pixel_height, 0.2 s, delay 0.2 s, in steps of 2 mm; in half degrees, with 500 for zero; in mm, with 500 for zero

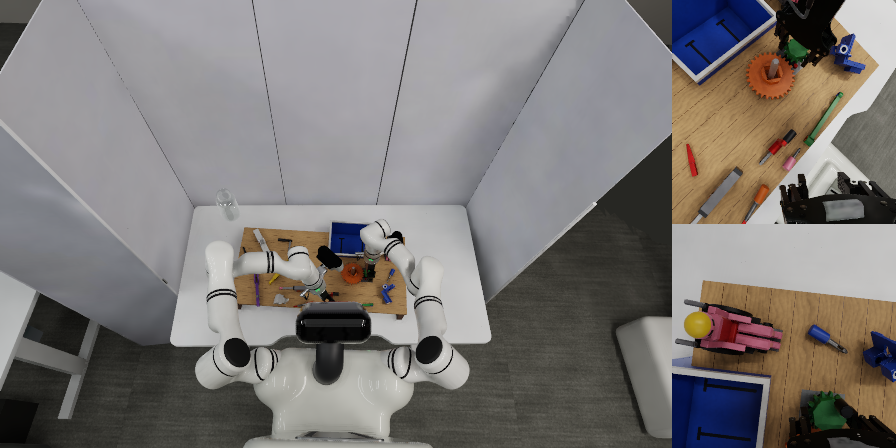R 148 1388 564, 0 100 -1, 9 -1 -100, 46. L -2 1314 426, 25 97 -4, 67 -20 -72, 42. Camera 1510, 2 87 48, 100 -2 0

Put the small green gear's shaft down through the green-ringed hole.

R368273057500500500454 L328302098500500500501
